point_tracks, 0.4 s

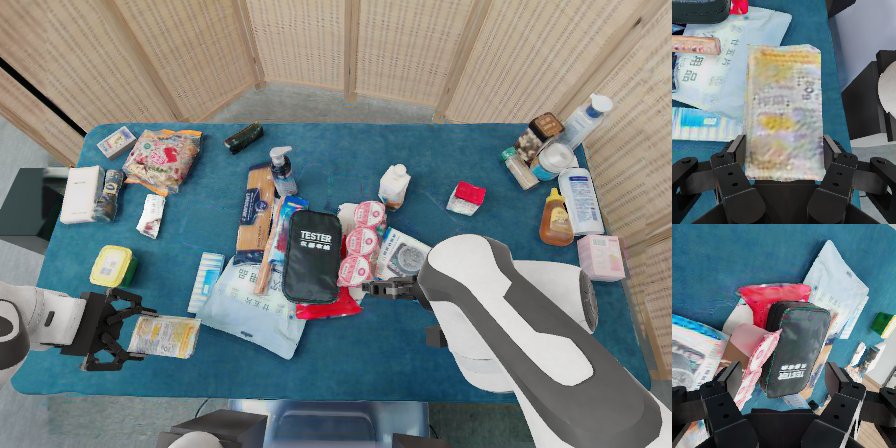R 87 112 667, -60 8 79, -80 -1 -60, 73. L -362 209 684, 49 37 79, -9 92 -38, 64. Camera 840, -1 -36 -93
0: (436.6, 288.4, 0.571)
1: (400.5, 282.3, 0.695)
2: (364.2, 286.7, 0.639)
10: (78.2, 324.8, 0.590)
11: (138.5, 357.9, 0.668)
12: (151.4, 311.9, 0.700)

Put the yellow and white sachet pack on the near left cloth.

0: (445.9, 294.2, 0.590)
1: (404.5, 287.9, 0.710)
2: (372.5, 284.8, 0.650)
10: (46.8, 353.4, 0.587)
11: (115.7, 368.8, 0.675)
12: (121.5, 343.8, 0.692)
